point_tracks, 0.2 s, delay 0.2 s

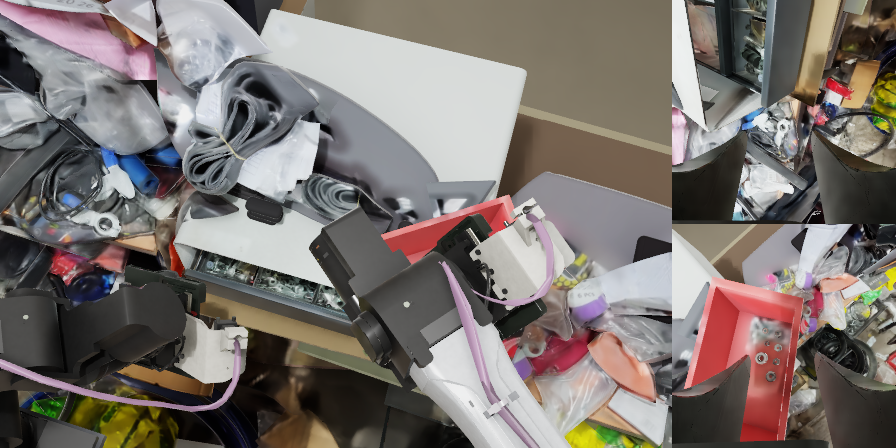R 149 61 843, 67 -25 70, 53 82 -21, 55. L -191 88 985, 44 -16 89, -10 97 22, 55. Camera 2197, 0 -42 -91
0: (413.2, 325.6, 0.759)
1: (464.5, 254.0, 0.851)
2: (507.8, 317.4, 0.835)
10: (100.4, 327.1, 0.879)
11: (169.2, 330.3, 0.994)
12: (172.7, 268.4, 0.977)

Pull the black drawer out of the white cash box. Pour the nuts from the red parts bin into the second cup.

0: (413.5, 325.3, 0.759)
1: (465.6, 253.0, 0.850)
2: (508.7, 316.2, 0.834)
10: (115.6, 324.1, 0.887)
11: (181.6, 325.8, 1.003)
12: (190.6, 266.8, 0.982)
